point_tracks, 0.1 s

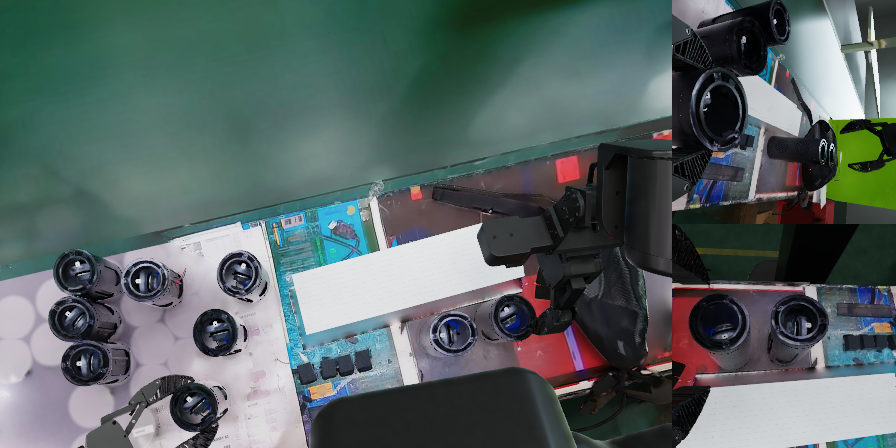R 258 100 1036, -17 50 85, -20 -86 46, 88. L -189 251 1048, 80 -40 45, 51 85 -15, 62. Camera 1206, 0 -18 -98
0: (561.3, 256.2, 0.934)
1: (537.1, 333.2, 1.011)
2: (512.0, 261.8, 1.061)
10: (119.8, 451.2, 0.994)
11: (214.3, 430.9, 1.042)
12: (185.6, 378.7, 1.054)

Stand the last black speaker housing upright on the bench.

0: (561.5, 256.2, 0.934)
1: (537.2, 333.2, 1.011)
2: (512.0, 261.9, 1.061)
10: (121.0, 450.4, 1.001)
11: (209.2, 419.5, 1.050)
12: (191.9, 388.2, 1.058)
